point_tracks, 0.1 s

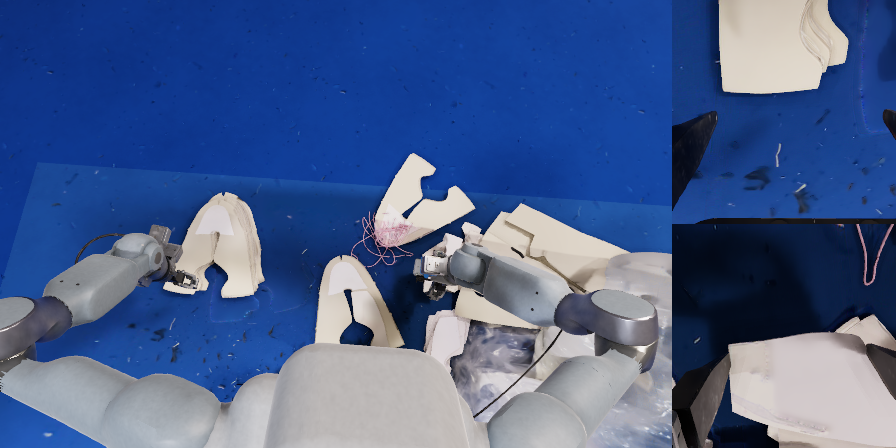R 260 150 1427, -15 19 97, 13 -97 21, 88. L -426 164 1371, 1 33 94, 98 19 -7, 100. Camera 1447, 1 -33 -94
0: (443.4, 273.1, 1.310)
1: (426.5, 296.2, 1.416)
2: (430.1, 258.3, 1.438)
10: (164.5, 273.6, 1.258)
11: (200.1, 288.6, 1.367)
12: (158.0, 280.0, 1.376)

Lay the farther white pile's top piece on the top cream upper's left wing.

0: (443.4, 273.0, 1.310)
1: (426.6, 295.4, 1.416)
2: (430.0, 259.0, 1.438)
10: (160.7, 274.8, 1.280)
11: (195.8, 289.4, 1.390)
12: (153.4, 280.7, 1.397)
